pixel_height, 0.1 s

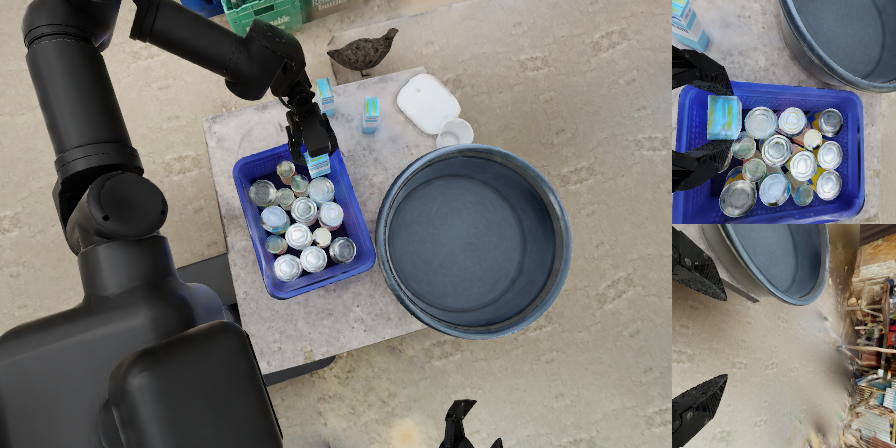R 363 908 -334, 68 59 42, 53 -1 -85, 94. L -43 927 281, 13 94 -32, -94 1 -34, 56. Camera 1113, 1 99 12, 100 -1 0

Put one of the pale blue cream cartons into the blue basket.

R490414205500500500501 L316163162500500501459
